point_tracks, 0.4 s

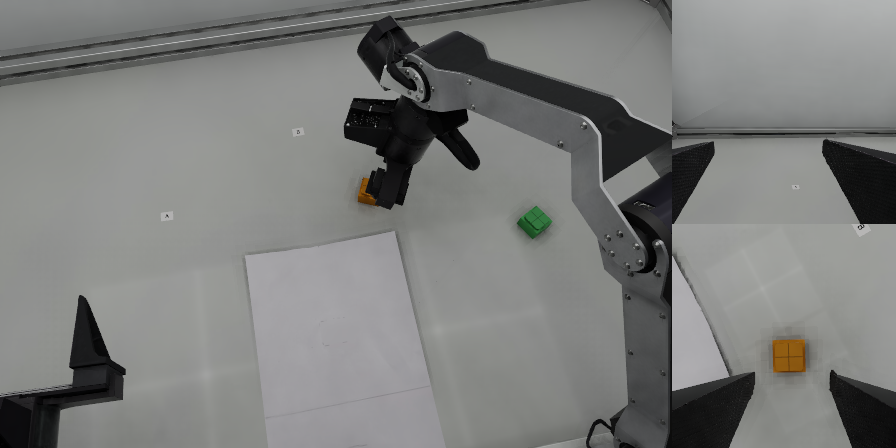R 68 -65 772, -17 38 91, 29 -86 42, 62. L -286 85 530, -13 -89 44, 99 -13 3, 88. Camera 722, 0 -44 -90
0: (410.4, 131.1, 0.663)
1: (377.4, 202.4, 0.755)
2: (392.1, 153.6, 0.789)
10: (21.3, 447.8, 0.478)
11: (92.7, 305.9, 0.532)
12: (-21.6, 321.5, 0.529)

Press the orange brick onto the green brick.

0: (399.2, 130.2, 0.665)
1: (369.5, 202.3, 0.757)
2: (383.1, 153.4, 0.791)
